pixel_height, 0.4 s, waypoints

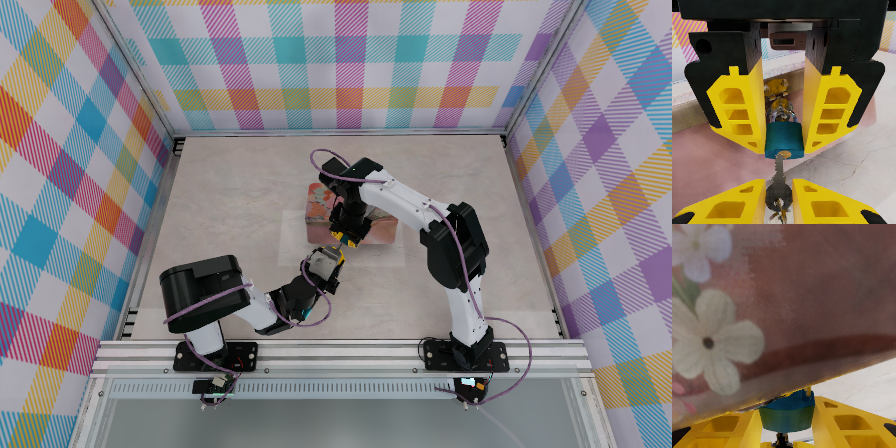R 14 839 438, -14 98 -11, 86 7 -50, 24. L -13 842 399, 49 15 86, 86 8 -50, 13. Camera 959, -1 87 50, 100 1 0

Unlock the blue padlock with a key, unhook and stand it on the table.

R346239120500500500489 L337254114499500501487
